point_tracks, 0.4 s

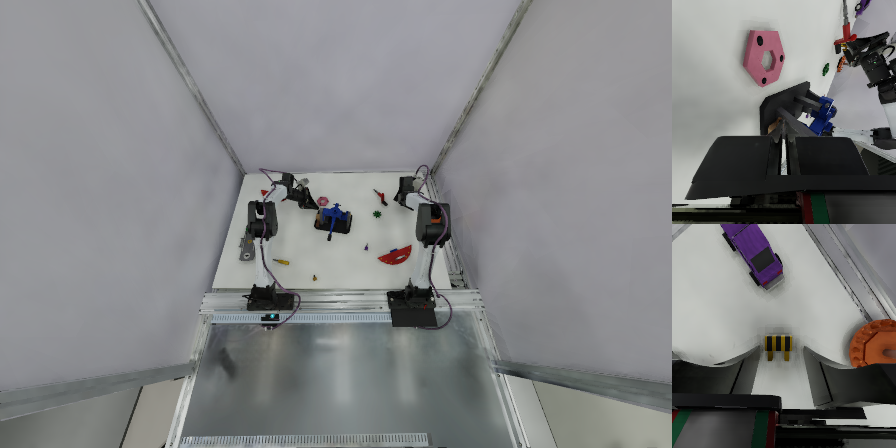R 384 -118 1131, 45 -14 89, 79 53 -32, 67. L -103 -92 1101, 81 17 57, 58 -41 -70, 0. Camera 970, -2 -49 -87
0: (402.7, 203.4, 1.025)
1: (399.2, 198.5, 1.145)
2: (413.5, 206.3, 1.117)
10: (296.0, 201.6, 1.034)
11: (317.6, 205.9, 1.094)
12: (315.6, 207.7, 1.108)

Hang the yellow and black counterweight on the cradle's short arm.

0: (402.7, 202.0, 1.030)
1: (400.1, 197.4, 1.147)
2: (412.4, 204.2, 1.124)
10: (296.0, 201.6, 1.033)
11: (317.6, 205.9, 1.094)
12: (315.6, 207.7, 1.108)
